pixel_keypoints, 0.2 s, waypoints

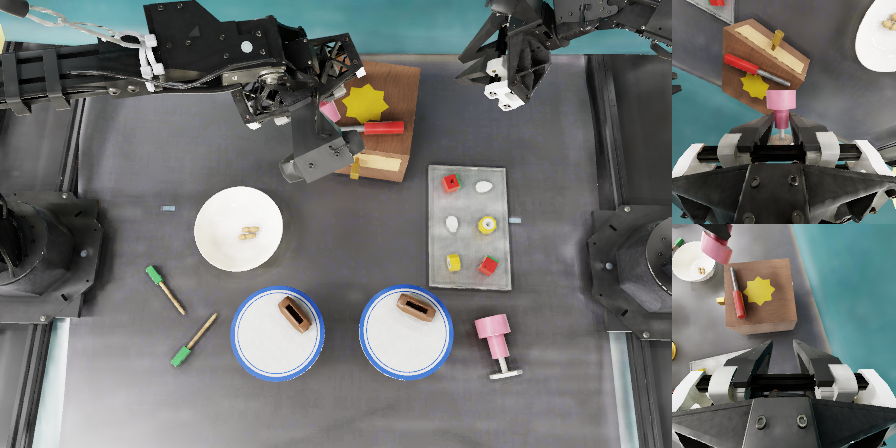R 179 -216 715, -62 9 78, 25 -92 30, 29. L -30 -170 691, 16 -4 99, -90 40 16, 21. Camera 787, -1 -29 -96

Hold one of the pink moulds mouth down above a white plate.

R710221500626293499632244501 L472294463487315466501307468
